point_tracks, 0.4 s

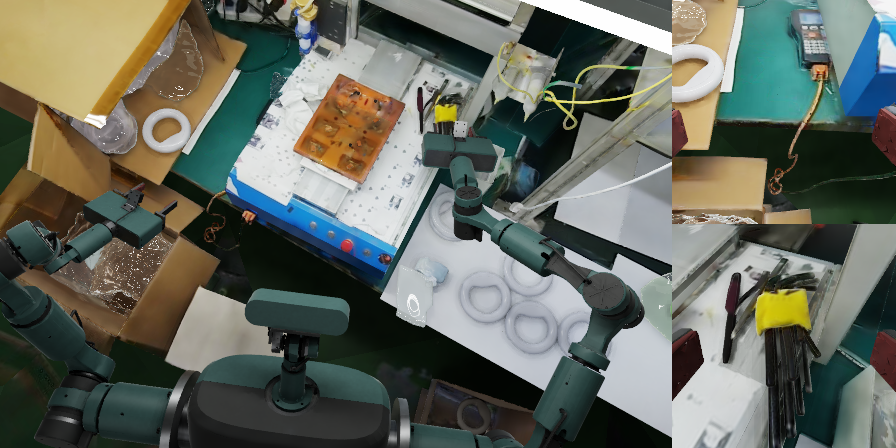R 277 -222 1124, 9 -61 79, 99 10 -3, 78. L -432 -66 1140, 41 -52 75, 88 45 -17, 86. Camera 1275, 0 -28 -96
0: (458.5, 155.5, 1.030)
1: (432.1, 128.6, 1.126)
2: (473.3, 132.4, 1.123)
10: (118.9, 222.3, 1.050)
11: (174.5, 206.4, 1.131)
12: (138.6, 187.1, 1.149)

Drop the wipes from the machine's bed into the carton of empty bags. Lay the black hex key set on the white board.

0: (458.6, 155.4, 1.030)
1: (432.0, 128.5, 1.126)
2: (473.5, 132.4, 1.123)
10: (154.2, 187.3, 1.040)
11: (209.5, 178.4, 1.121)
12: (175.7, 154.6, 1.138)
